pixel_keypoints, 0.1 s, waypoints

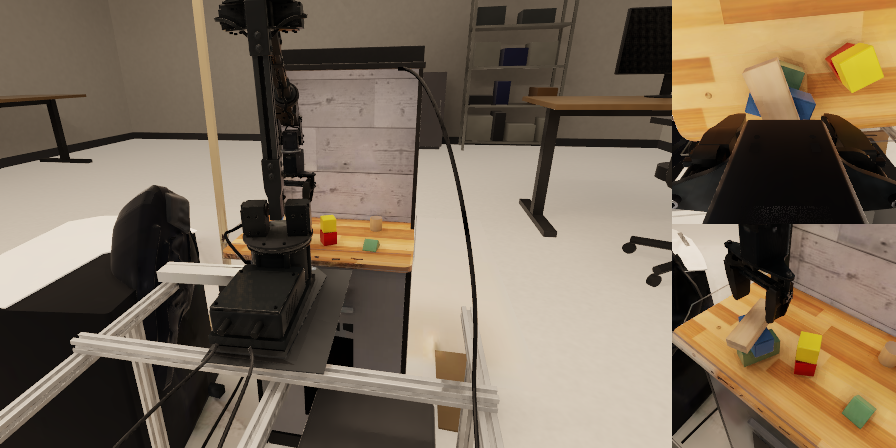R -89 -54 818, 1 94 34, 96 9 -27, 51. Camera 341, -1 -94 -35

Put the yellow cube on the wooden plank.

R458368499445453505478459496
